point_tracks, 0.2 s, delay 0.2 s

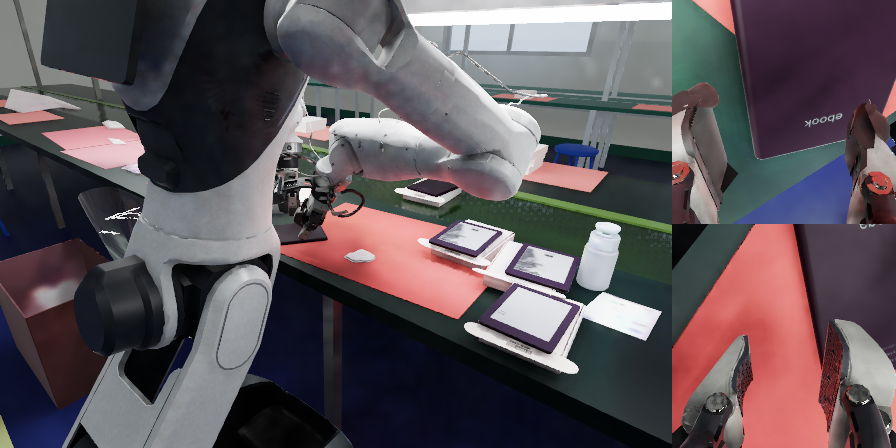R -78 15 976, -43 70 57, -2 -64 76, 39. L -117 -33 1093, 6 99 13, 25 12 -96, 63. Camera 460, 0 -92 -40
0: (324.1, 192.8, 0.907)
1: (302.6, 238.8, 0.953)
2: (303.5, 222.5, 0.998)
10: (288.3, 165.5, 1.077)
11: (294.0, 212.7, 1.053)
12: (289.5, 210.0, 1.133)

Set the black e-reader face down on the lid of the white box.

0: (319.4, 194.7, 0.927)
1: (298.3, 238.8, 0.977)
2: (297.3, 221.9, 1.018)
10: (287.6, 167.4, 1.095)
11: (292.7, 212.6, 1.072)
12: (289.8, 212.7, 1.128)
